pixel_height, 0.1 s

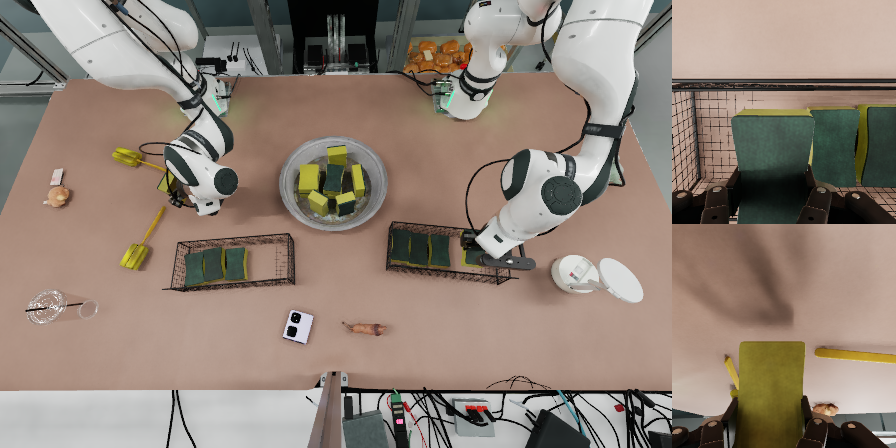R -548 834 430, -74 62 26, -30 4 -95, 52. L 397 805 214, 0 100 0, -99 0 12, 50. Camera 931, -1 94 34, 100 1 0

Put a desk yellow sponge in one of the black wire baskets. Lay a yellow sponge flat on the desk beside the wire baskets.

R178194093496498501460 L475247126500500500459
